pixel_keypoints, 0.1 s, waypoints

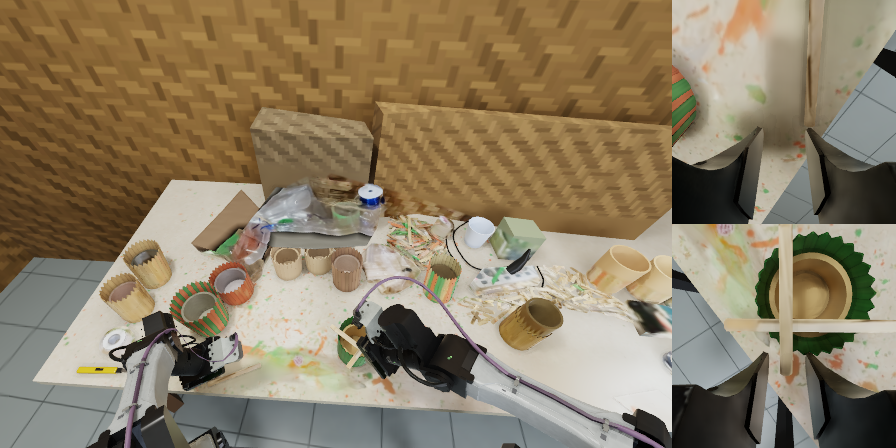R 86 308 703, -53 20 82, 63 -56 54, 33. L -331 374 765, 30 43 85, 33 79 -52, 38. Camera 870, 2 -68 -73

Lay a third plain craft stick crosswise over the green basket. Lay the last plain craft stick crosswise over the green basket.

R593720445543710452556683453 L337715498374730502372700496
